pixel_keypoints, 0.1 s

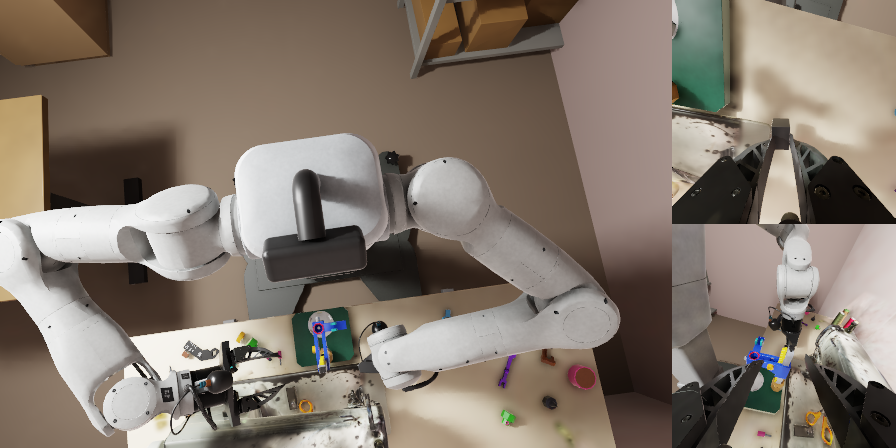R -113 290 763, 89 -5 46, 25 89 -39, 58. L 128 336 967, 7 35 93, 94 -33 5, 20. Camera 1047, 0 -16 -99

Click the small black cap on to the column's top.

R401737530455681528462734550 L560700447554693457546699456
